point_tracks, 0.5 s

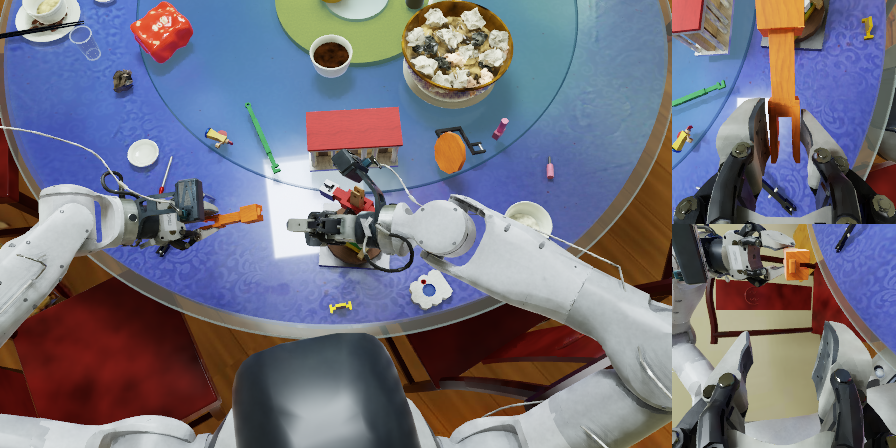R -61 5 878, -90 -3 43, 42 11 90, 50. L -221 -3 959, 76 0 65, 13 98 -16, 24. Camera 1139, -1 -36 -93
0: (366.7, 229.7, 0.827)
1: (288.7, 225.0, 0.846)
2: (309.2, 229.3, 0.909)
10: (148.0, 222.2, 0.881)
11: (214.9, 234.1, 0.956)
12: (212.6, 210.5, 0.963)

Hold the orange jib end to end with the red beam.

0: (366.7, 229.7, 0.827)
1: (289.0, 225.1, 0.847)
2: (308.9, 229.3, 0.909)
10: (163.2, 218.5, 0.863)
11: (230.6, 229.4, 0.934)
12: (230.8, 218.1, 0.936)
